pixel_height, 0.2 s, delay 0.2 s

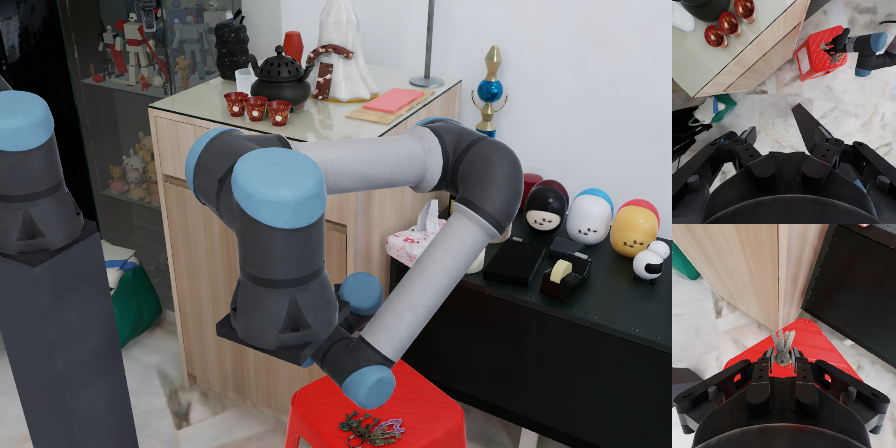R 47 933 1179, 0 84 54, 100 -4 5, 26. L -356 299 1341, -1 100 -2, 36 -2 -93, 85. Camera 1048, 0 48 88, 100 0 0

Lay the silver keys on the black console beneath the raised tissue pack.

R360338133517515503474 L146023749
